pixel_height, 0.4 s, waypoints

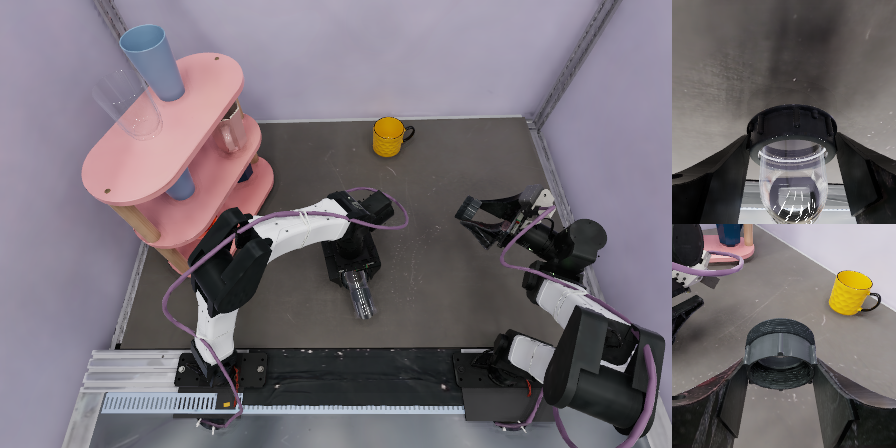R 270 661 395, -79 -3 61, 61 -10 79, 51. L 15 817 315, 2 100 3, 97 -3 24, 67. Camera 854, -3 87 49, 100 4 0

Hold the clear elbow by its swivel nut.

R460218201543487479460 L355269080528528471459
